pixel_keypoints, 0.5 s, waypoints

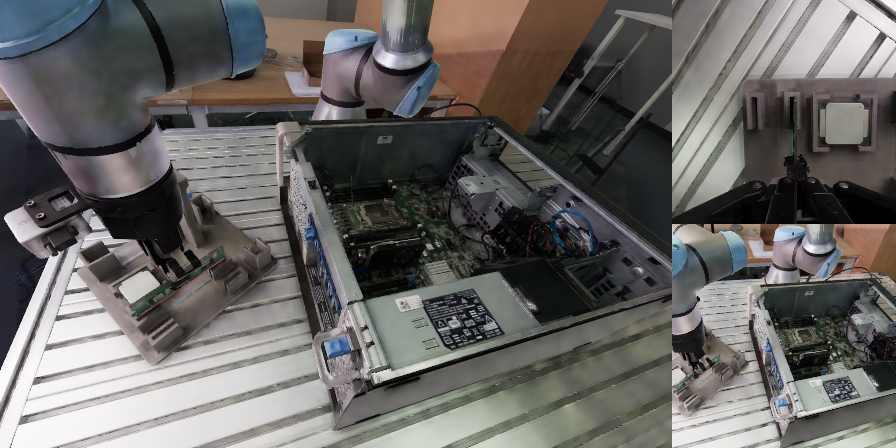R -213 69 387, -12 68 72, -77 -53 37, 2. Camera 414, 12 -69 -72

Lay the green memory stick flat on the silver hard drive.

R223415403282540427275528424
